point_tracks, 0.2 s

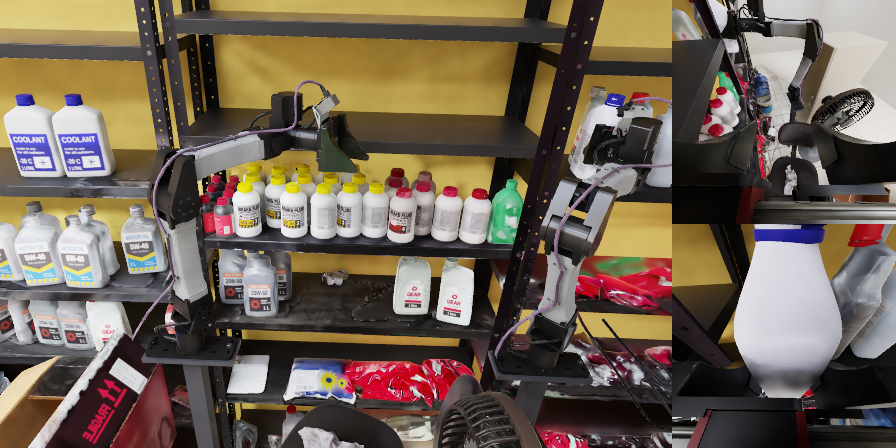R 677 -189 1194, 11 -51 85, 99 9 -7, 59. L 52 -147 1071, 95 18 -26, -31 43 -85, 87. Camera 986, 2 -88 -47
0: (618.4, 169.4, 1.092)
1: (583.3, 149.2, 1.197)
2: (615.0, 151.7, 1.191)
10: (309.7, 153.2, 1.102)
11: (351.8, 167.8, 1.026)
12: (364.3, 153.5, 1.117)

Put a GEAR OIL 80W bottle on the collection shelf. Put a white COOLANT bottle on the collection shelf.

0: (614.5, 156.9, 1.109)
1: (589.6, 136.8, 1.210)
2: (605.5, 137.0, 1.205)
10: (309.7, 153.1, 1.102)
11: (351.8, 167.8, 1.026)
12: (364.3, 153.5, 1.117)
